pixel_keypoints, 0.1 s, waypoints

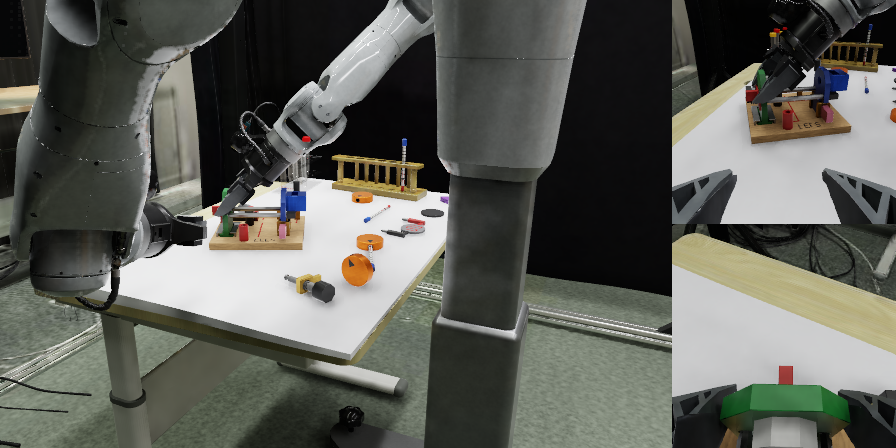R -213 -32 1092, -72 66 21, -2 -32 95, 59. L -226 4 823, 17 -5 98, 98 6 -17, 49. Camera 389, 0 -95 -32

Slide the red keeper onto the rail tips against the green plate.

R433415501389481519392473483 L304512498370506498323501499
